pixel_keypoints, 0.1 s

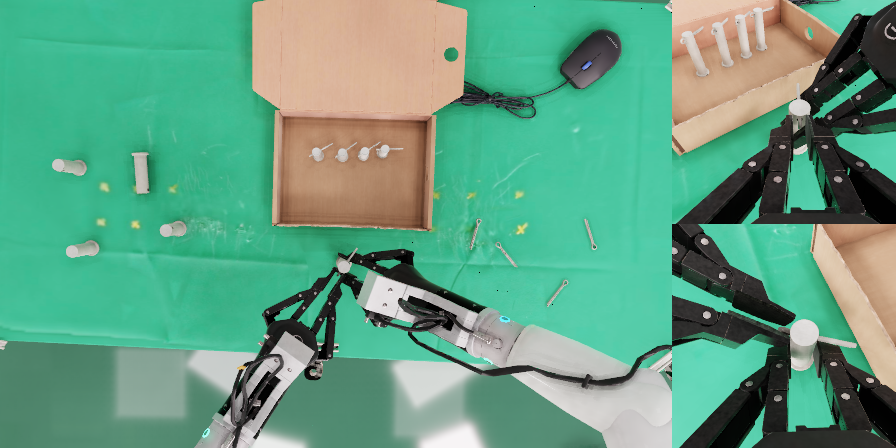R 11 63 844, -68 -29 68, 35 -94 -4, 19. L -1 82 812, 52 -75 41, 82 58 1, 11. Camera 871, -1 4 -100

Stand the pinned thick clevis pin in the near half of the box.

R565602502506569502511551503 L453685499508596499488574499
